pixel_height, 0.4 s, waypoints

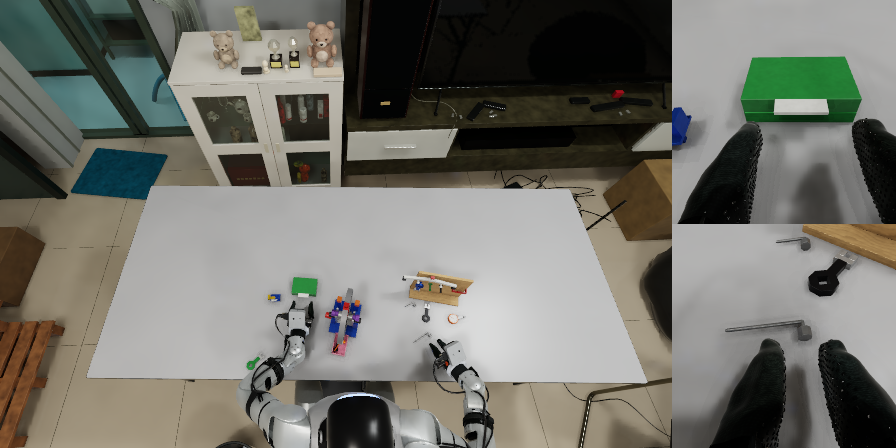R 324 1135 201, -38 49 79, 90 2 43, 19. L -111 1134 332, 6 26 96, 100 0 -6, 47. Camera 1169, 0 87 49, 100 0 0

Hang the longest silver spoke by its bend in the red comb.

R438345029499502498499 L302304035500500500501
